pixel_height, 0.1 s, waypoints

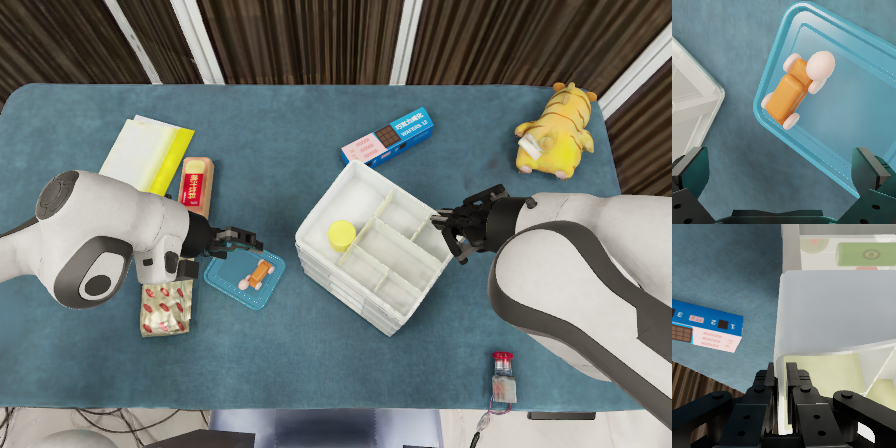R 157 603 232, -50 77 38, -61 0 -80, 5. L -181 769 235, 52 85 3, -85 52 4, 85. Camera 845, -1 94 35, 100 1 0

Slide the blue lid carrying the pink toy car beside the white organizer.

R445219242500500500495 L240246072496501496501
